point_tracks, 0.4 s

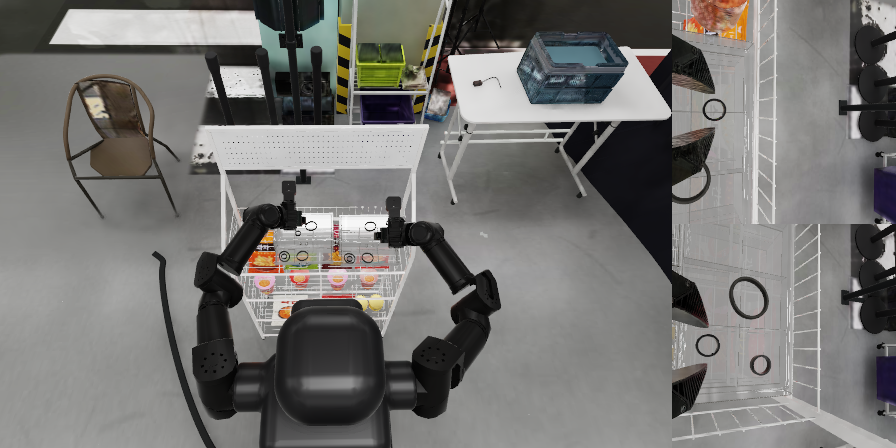R 188 44 1484, -3 5 100, 100 -2 3, 34. L -163 -12 1514, -3 5 100, 100 -2 3, 32. Camera 1402, 2 -53 -85
0: (391.0, 234.9, 1.365)
1: (378.5, 235.8, 1.484)
2: (392.6, 235.6, 1.485)
10: (291.5, 219.0, 1.394)
11: (300.8, 220.9, 1.515)
12: (287.3, 221.2, 1.513)

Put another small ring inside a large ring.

0: (390.5, 234.8, 1.373)
1: (378.1, 235.7, 1.492)
2: (392.2, 235.5, 1.493)
10: (291.5, 218.9, 1.403)
11: (300.9, 220.8, 1.524)
12: (287.1, 221.0, 1.522)
